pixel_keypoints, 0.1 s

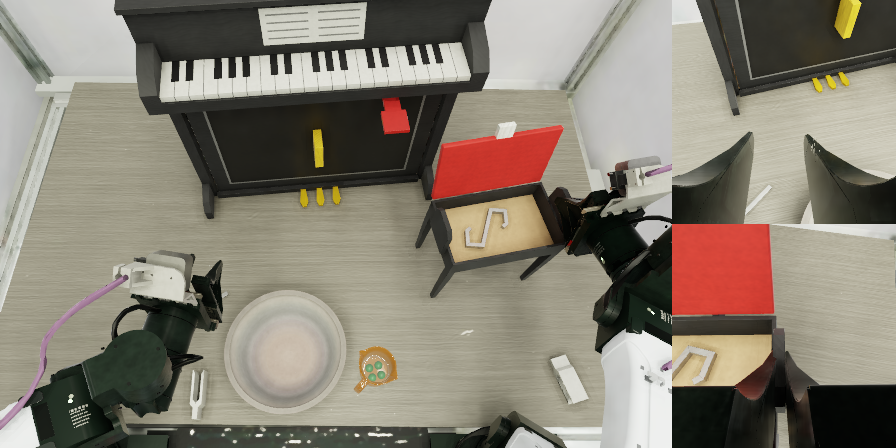R 337 -31 696, -20 -75 64, 98 -17 10, 7. L -181 54 642, 16 -83 54, 99 15 -5, 40. Camera 826, 2 -43 -90

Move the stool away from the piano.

R795553496743457497756455495 L338686500388564500349554500
